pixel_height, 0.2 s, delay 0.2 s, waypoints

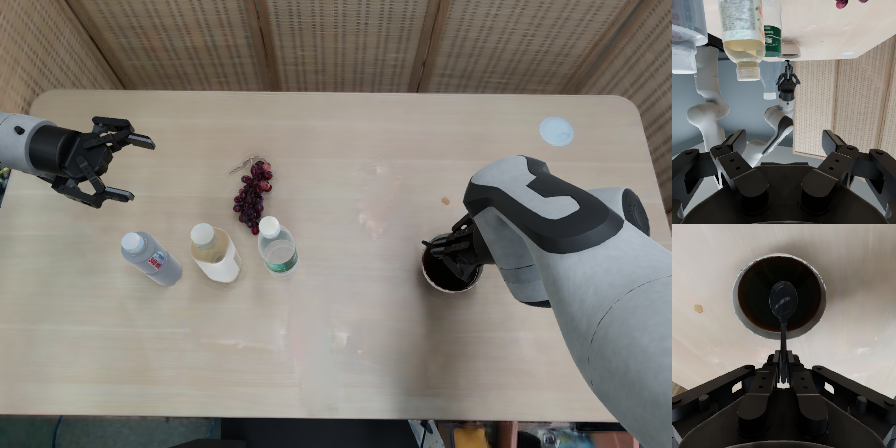R 187 774 244, -48 86 16, -33 -1 -94, 7. L -308 645 333, 97 4 -22, 22 0 98, 85. Camera 894, 0 94 35, 100 0 0

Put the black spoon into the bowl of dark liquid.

R438253081501498501493 L139169248500500500501
